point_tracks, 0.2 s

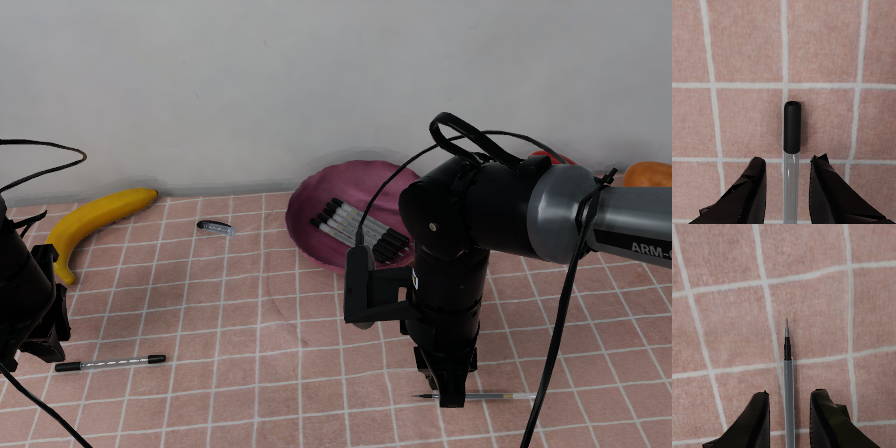R 101 143 555, 8 71 70, 5 -70 71, 17. L -303 128 607, 7 71 70, -7 -70 72, 19. Camera 557, -7 -70 -71
0: (446.2, 292.7, 0.471)
1: (441.1, 386.6, 0.542)
2: (437.9, 353.0, 0.568)
10: (-0.9, 270.3, 0.523)
11: (58.7, 328.4, 0.621)
12: (48.1, 359.5, 0.593)

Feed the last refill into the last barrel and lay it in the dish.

0: (446.2, 292.6, 0.471)
1: (441.1, 386.7, 0.542)
2: (437.9, 352.9, 0.568)
10: (0.4, 271.1, 0.525)
11: (59.5, 329.0, 0.623)
12: (49.1, 360.2, 0.594)
